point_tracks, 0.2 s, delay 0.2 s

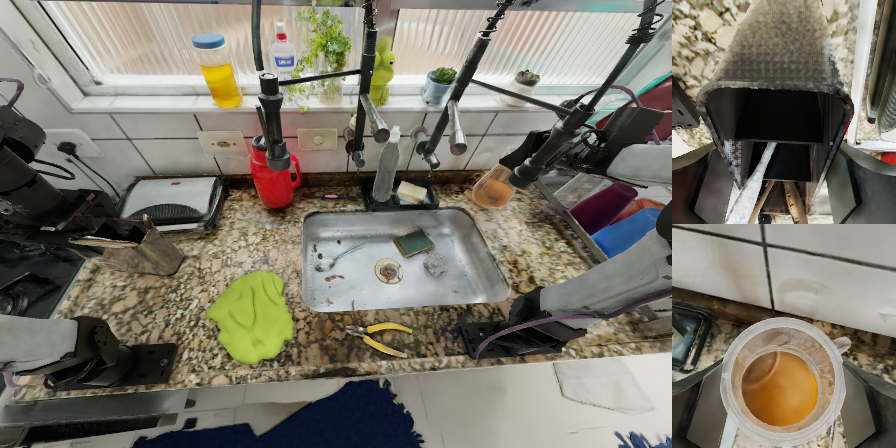R 495 -183 640, -30 -50 81, 95 -22 21, 77. L -468 25 470, -6 61 79, 9 -78 62, 64. Camera 561, 3 -61 -79
0: (564.3, 171.0, 0.542)
1: (502.3, 160.2, 0.630)
2: (530.1, 154.5, 0.650)
10: (49.3, 193.9, 0.375)
11: (117.3, 220.4, 0.496)
12: (88.2, 254.5, 0.444)

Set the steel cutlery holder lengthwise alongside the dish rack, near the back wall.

0: (552.8, 173.7, 0.570)
1: (499.3, 160.4, 0.653)
2: (513.2, 156.1, 0.668)
10: (49.4, 193.8, 0.376)
11: (110.8, 228.0, 0.483)
12: (95.9, 245.3, 0.457)
